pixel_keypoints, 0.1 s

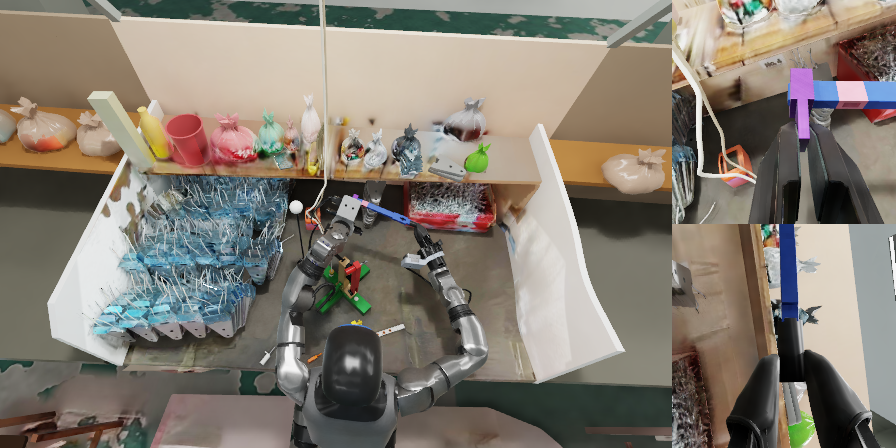R 239 11 1022, -39 -87 29, 11 -36 -93, 15. L 43 -46 1019, 27 -55 79, 92 39 -4, 6. Camera 1120, 1 -56 -83

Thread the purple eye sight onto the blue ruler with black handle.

R600561500580508494582503507 L507513499520480500514476499
